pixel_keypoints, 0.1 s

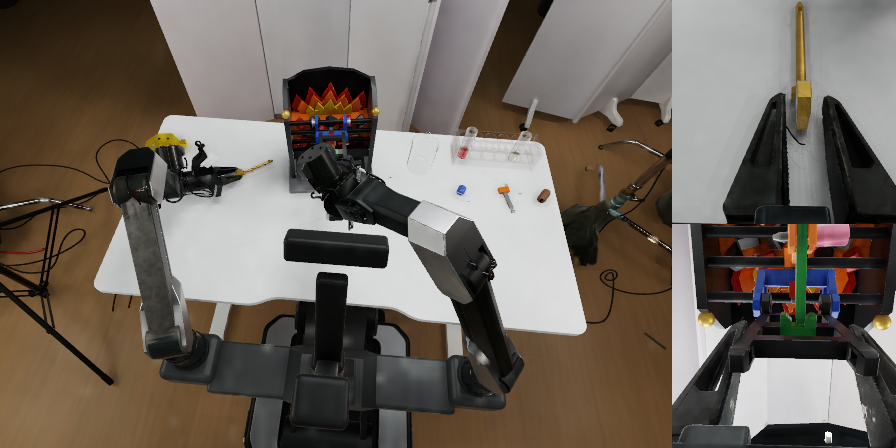R -5 -141 842, -5 -56 83, -100 3 -4, 60. L -288 -144 1099, 79 -23 57, 53 74 -42, 23. Camera 902, 1 -50 -87

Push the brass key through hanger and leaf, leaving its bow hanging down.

R500443500507404499489405501 L362435504405430505400418502
